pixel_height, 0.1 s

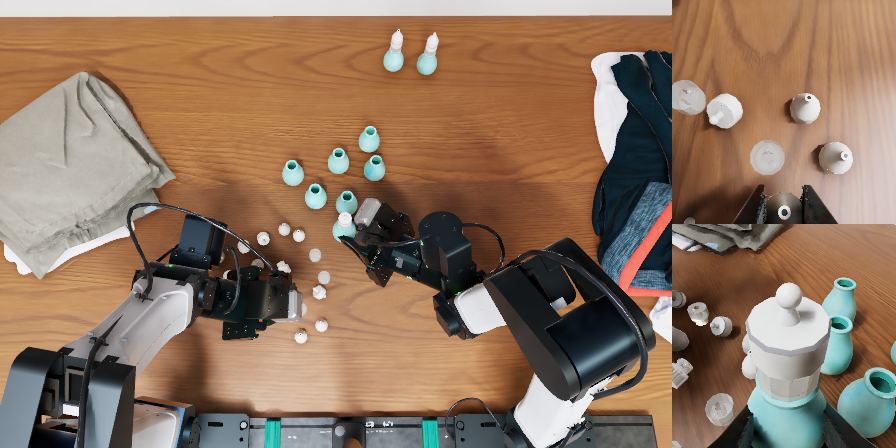R 25 839 281, -80 36 47, 51 2 86, 27. L -74 863 160, 66 75 0, -1 1 -100, 18. Camera 908, 1 94 33, 100 -1 0

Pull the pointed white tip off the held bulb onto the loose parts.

R348232069500500500490 L280313036498497502486
